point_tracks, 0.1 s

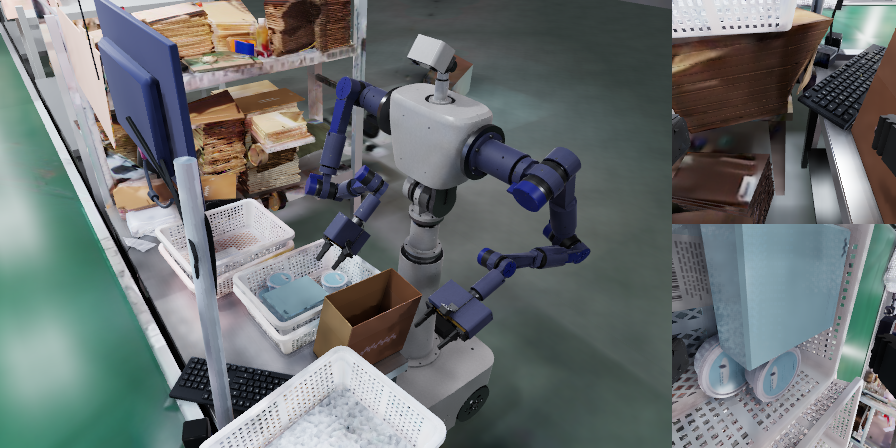R -26 117 1558, -60 80 0, -52 -39 -76, 82. L 243 283 1287, -78 58 -22, -55 -48 69, 82. Camera 1188, 0 -83 -56
0: (350.4, 230.8, 1.557)
1: (336.1, 266.8, 1.596)
2: (318.6, 256.1, 1.519)
10: (463.7, 305.1, 1.314)
11: (416.9, 321.6, 1.323)
12: (443.6, 346.4, 1.252)

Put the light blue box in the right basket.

0: (350.5, 230.7, 1.557)
1: (336.1, 266.8, 1.596)
2: (318.6, 256.1, 1.519)
10: (463.3, 304.3, 1.315)
11: (416.5, 320.7, 1.323)
12: (443.2, 345.4, 1.253)
